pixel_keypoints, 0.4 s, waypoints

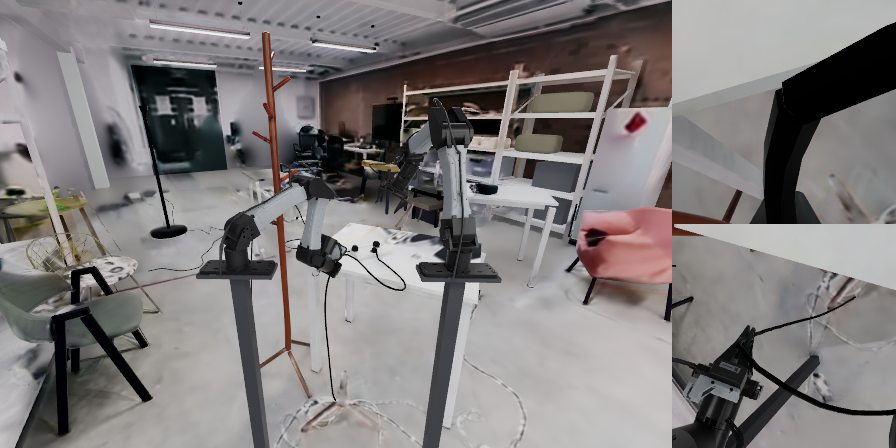R 203 -76 1180, -43 76 48, 87 50 -3, 81. L -9 186 1247, 29 27 92, 81 44 -39, 6. Camera 1407, 0 -94 -34

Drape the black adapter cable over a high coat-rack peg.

R569431463542463466568477477 L484533492493545495491542491
